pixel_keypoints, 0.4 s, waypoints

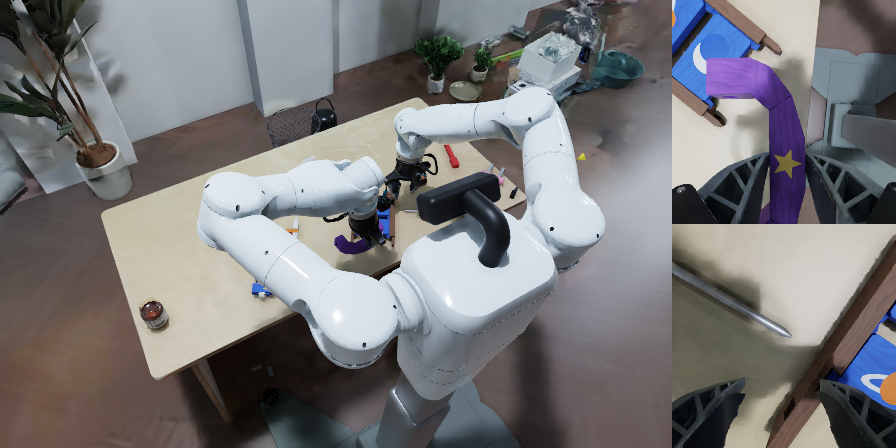R 205 -97 1407, 1 62 78, -90 35 -27, 51. L 80 47 1214, 15 55 83, 58 63 -52, 23. Camera 1099, 0 -62 -78

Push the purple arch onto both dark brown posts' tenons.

R554409510563449506537454514 L526506533534548530533540522
